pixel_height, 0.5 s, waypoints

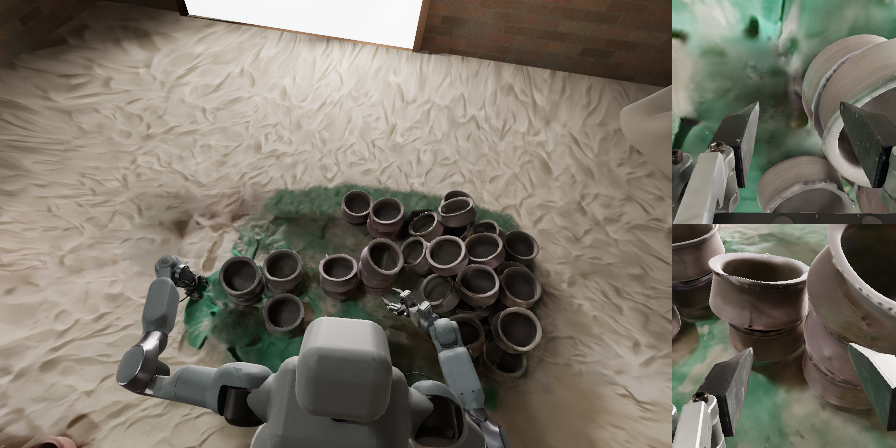R 236 1329 556, -54 49 69, 78 -2 63, 62. L -536 1361 576, 7 99 14, 28 -16 95, 51. Camera 1626, 1 83 56, 100 -1 0

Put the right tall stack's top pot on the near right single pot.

R388278313504479500499 L204291269501500499501
